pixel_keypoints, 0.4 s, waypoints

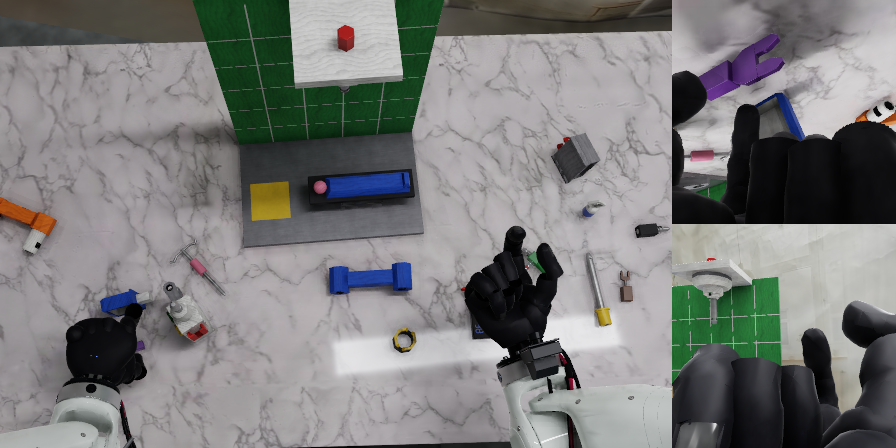R 241 21 872, 38 -83 -40, 68 54 -49, 20, tips -13 -143 195, -2 -163 187, -30 -137 94, -13 -136 82, 2 -128 80. L -316 186 1089, 20 22 96, -35 -90 28, 30, tips -34 147 187, -23 176 182, -29 139 85, -18 136 76, 1 130 70. Camera 1124, 0 -29 -96

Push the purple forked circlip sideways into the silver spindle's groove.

R650639500681511501709541499t500500500i500500500 L261674512297660510304702511t500500500i500500500
